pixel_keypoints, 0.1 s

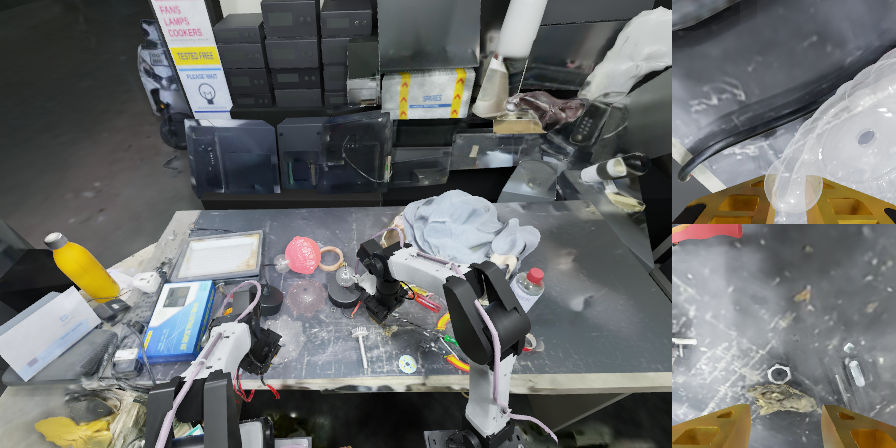R 131 243 858, 4 69 72, 74 -51 45, 30. L -168 341 799, 14 57 81, 47 -76 45, 12. Camera 842, -3 -70 -71

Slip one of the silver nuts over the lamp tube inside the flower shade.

R551600500543643499553629496 L418681500437693498432706502
